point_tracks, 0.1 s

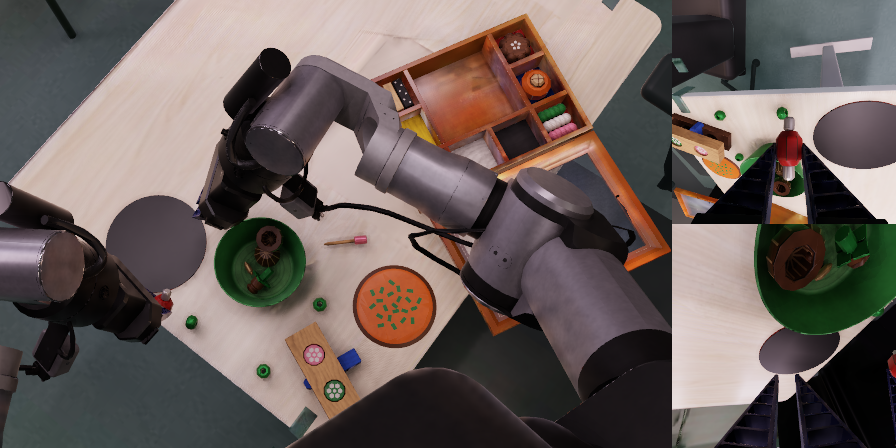R -174 -20 1073, -43 35 83, -17 87 -45, 19. L -221 103 1029, 27 27 92, -69 -62 38, 26. Camera 1105, 0 -27 -96
0: (231.6, 171.5, 0.973)
1: (204.9, 195.9, 1.082)
2: (197.5, 221.8, 1.064)
10: (107.4, 287.4, 0.918)
11: (146.8, 295.0, 1.038)
12: (169.2, 319.3, 1.020)

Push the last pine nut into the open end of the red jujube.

0: (231.5, 171.3, 0.973)
1: (204.7, 196.0, 1.081)
2: (197.5, 221.3, 1.064)
10: (132.6, 294.0, 0.913)
11: (163.4, 305.7, 1.031)
12: (170.5, 319.3, 1.025)
